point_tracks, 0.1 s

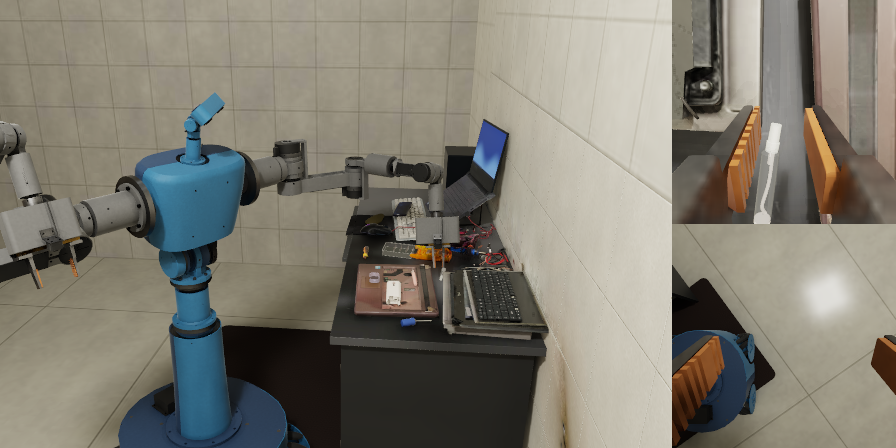R -567 107 1204, 28 96 8, -67 25 -70, 68. L 329 127 1896, 4 100 4, -99 4 16, 20. Base. Head 36 52. Camera 834, 0 -94 -34
0: (38.6, 220.0, 1.194)
1: (78.4, 269.9, 1.235)
2: (35.2, 283.4, 1.173)
10: (437.2, 226.2, 1.891)
11: (432.4, 263.8, 1.899)
12: (444.9, 263.4, 1.892)
base: (0.000, 0.000, 0.000)
head: (0.621, 0.900)

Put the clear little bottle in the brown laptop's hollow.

0: (38.7, 220.0, 1.194)
1: (78.5, 269.9, 1.234)
2: (35.3, 283.5, 1.173)
10: (437.3, 226.1, 1.892)
11: (432.2, 263.6, 1.900)
12: (445.2, 263.3, 1.893)
head: (0.619, 0.899)
